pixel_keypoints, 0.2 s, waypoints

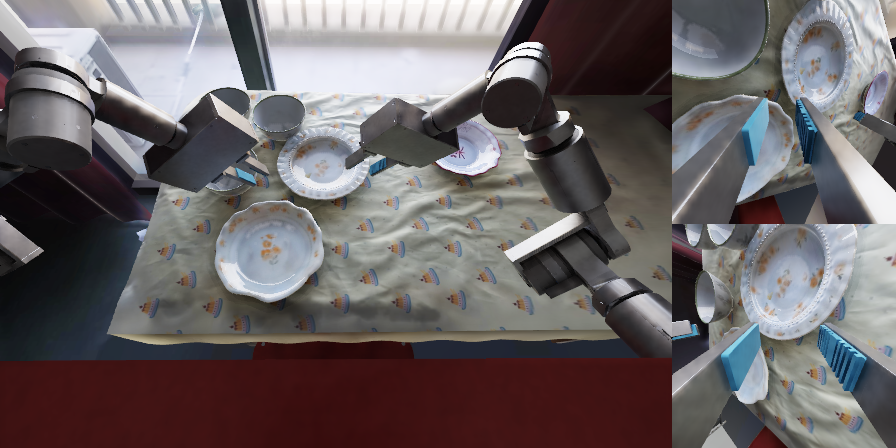R 55 -117 580, -55 22 81, 84 12 54, 52. L -153 -94 550, 40 16 90, 81 -53 -26, 24. Base. Head 0 62. Camera 569, 1 -47 -88

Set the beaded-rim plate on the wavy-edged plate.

R572368512516404519542414510 L379384507435410511414433510 B500500500 E500499
